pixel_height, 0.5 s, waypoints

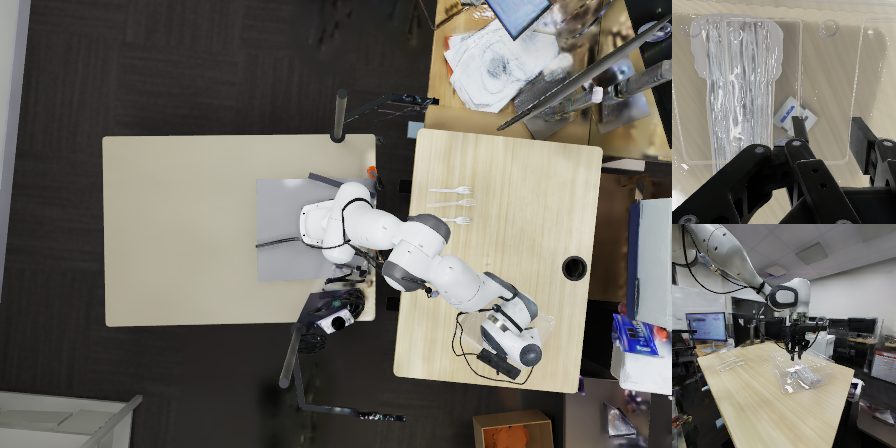R 576 1892 -369, 0 100 1, -85 0 52, 34. Camera 2023, 2 100 0, 100 -2 0

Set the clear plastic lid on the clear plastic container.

R492330112500500500466
